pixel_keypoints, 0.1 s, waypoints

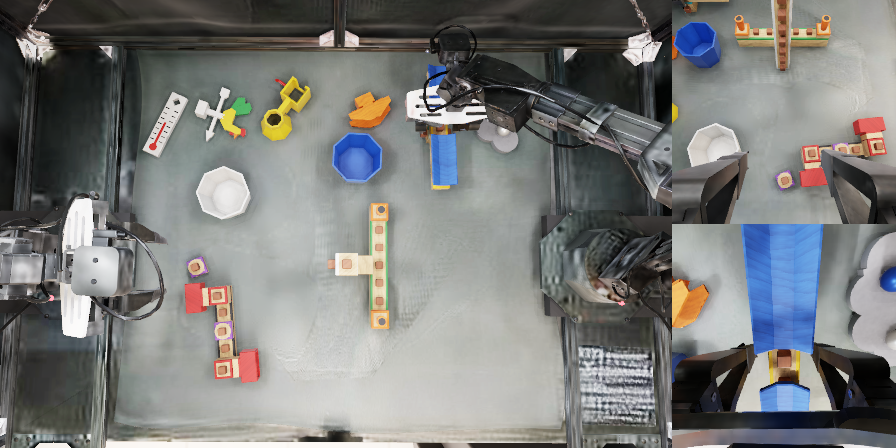R 190 -179 840, -1 8 100, 100 -1 1, 53. L -230 54 590, 57 8 81, 0 100 -9, 55. Camera 864, 1 -10 -100

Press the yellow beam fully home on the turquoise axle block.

R621312474581347478624347478 L226561500323603501325522500
